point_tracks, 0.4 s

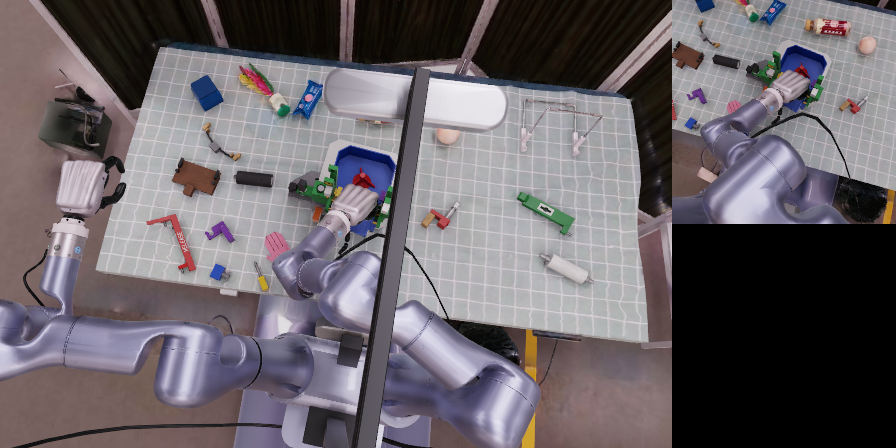R 34 -21 1108, -26 20 94, 40 -86 30, 65, tips -34 84 126, -48 136 140, -41 79 80, -55 82 68, -71 77 58. L -437 -95 962, 48 -20 85, 6 -96 -26, 20, tips 8 102 117, 30 116 147, 33 77 94, 46 80 80, 63 78 73. Camera 1177, 0 -28 -96
0: (367.0, 202.8, 0.994)
1: (343.4, 230.9, 1.095)
2: (357.5, 200.0, 1.120)
3: (-0.034, 0.084, 0.126)
4: (-0.048, 0.136, 0.140)
5: (-0.041, 0.079, 0.080)
6: (-0.055, 0.082, 0.068)
7: (-0.071, 0.077, 0.058)
10: (66.4, 185.6, 0.860)
11: (122.6, 168.2, 0.957)
12: (123.8, 187.5, 0.968)
13: (0.008, 0.102, 0.117)
14: (0.030, 0.116, 0.147)
15: (0.033, 0.077, 0.094)
16: (0.046, 0.080, 0.080)
17: (0.063, 0.078, 0.073)

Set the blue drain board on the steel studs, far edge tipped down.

0: (367.2, 199.3, 0.998)
1: (345.3, 224.5, 1.101)
2: (355.1, 201.0, 1.120)
10: (66.6, 185.5, 0.860)
11: (122.7, 167.0, 0.957)
12: (124.0, 188.5, 0.968)
13: (0.008, 0.102, 0.116)
14: (0.030, 0.115, 0.147)
